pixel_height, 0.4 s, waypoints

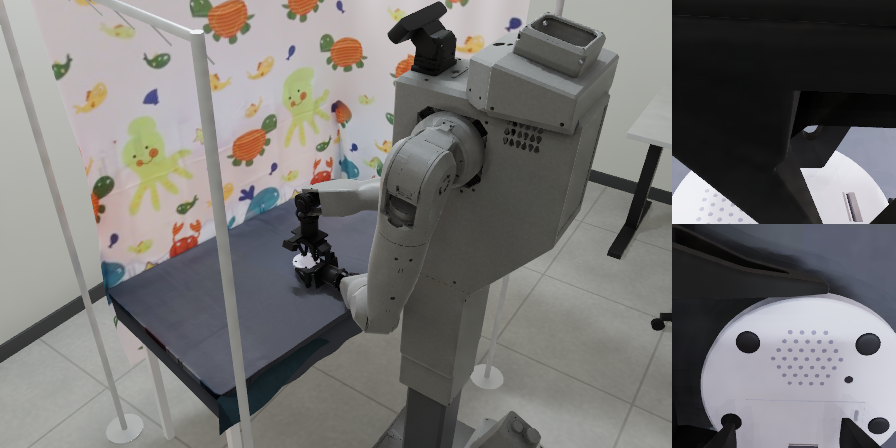R -83 1245 1637, 1 100 -3, -76 2 65, 44. L -92 1271 1627, -72 11 69, 69 -3 72, 89. Base. Camera 1309, 0 56 83, 100 0 0

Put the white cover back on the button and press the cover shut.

R310255066500500500489 L308264035498500500494 B500500500
